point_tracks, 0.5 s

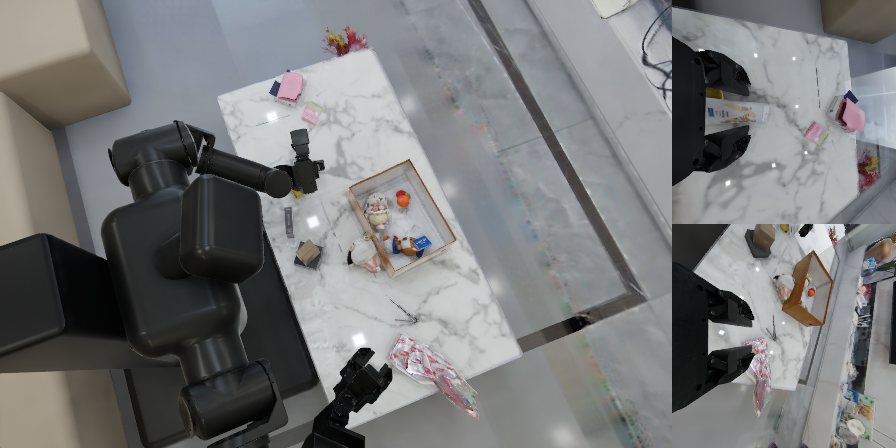R 109 353 1223, 49 -29 82, 72 66 -20, 36. L -108 -187 1549, -11 -22 97, 98 -20 6, 58. Camera 1457, 0 -28 -96
0: (356.9, 387.3, 1.124)
1: (370.0, 352.9, 1.228)
2: (386.1, 368.5, 1.217)
10: (304.6, 170.7, 1.433)
11: (314.6, 164.5, 1.552)
12: (291.3, 169.0, 1.547)

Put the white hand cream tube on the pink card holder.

0: (356.9, 387.2, 1.124)
1: (369.9, 352.7, 1.228)
2: (386.3, 368.7, 1.217)
10: (304.7, 171.2, 1.439)
11: (312.0, 165.9, 1.558)
12: (294.1, 169.3, 1.554)
